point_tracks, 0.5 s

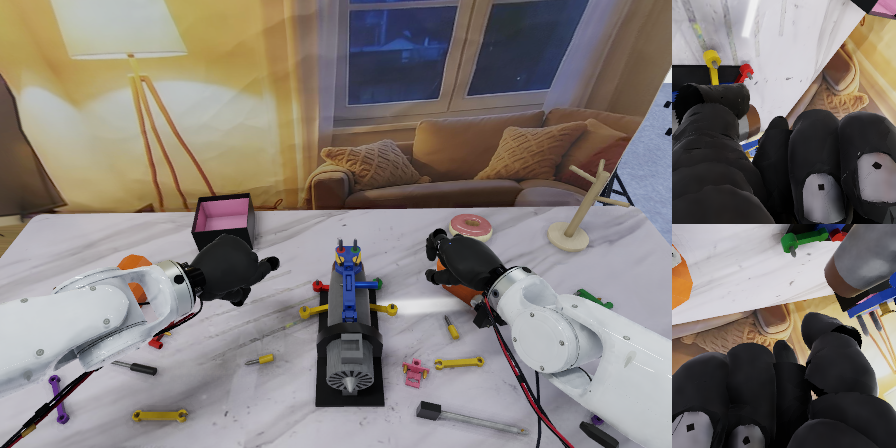R 168 72 696, -63 33 70, -28 75 -60, 20, tips -53 -115 189, -43 -144 198, -50 -116 104, -25 -109 113, -14 -106 108. L -141 92 666, 27 43 86, 48 -84 26, 27, tips -20 119 208, -8 144 207, -23 116 122, -2 109 119, 11 106 111. Camera 703, -2 -71 -70
0: (491.9, 245.3, 0.612)
1: (431.9, 255.7, 0.709)
2: (428.7, 274.1, 0.684)
3: (-0.053, -0.115, 0.189)
4: (-0.043, -0.144, 0.198)
5: (-0.050, -0.116, 0.104)
6: (-0.025, -0.109, 0.113)
7: (-0.014, -0.106, 0.108)
10: (215.1, 252.3, 0.562)
11: (260.2, 266.0, 0.672)
12: (245.6, 290.1, 0.660)
13: (-0.020, 0.119, 0.208)
14: (-0.008, 0.144, 0.207)
15: (-0.023, 0.116, 0.122)
16: (-0.002, 0.109, 0.119)
17: (0.011, 0.106, 0.111)

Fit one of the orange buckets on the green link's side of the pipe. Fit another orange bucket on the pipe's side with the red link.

0: (525.1, 244.7, 0.630)
1: (467.2, 249.1, 0.737)
2: (459.3, 265.5, 0.712)
3: (-0.052, -0.116, 0.189)
4: (-0.042, -0.143, 0.198)
10: (185.8, 256.3, 0.567)
11: (235.1, 263.4, 0.680)
12: (225.9, 291.4, 0.664)
13: (-0.020, 0.120, 0.208)
14: (-0.008, 0.143, 0.207)
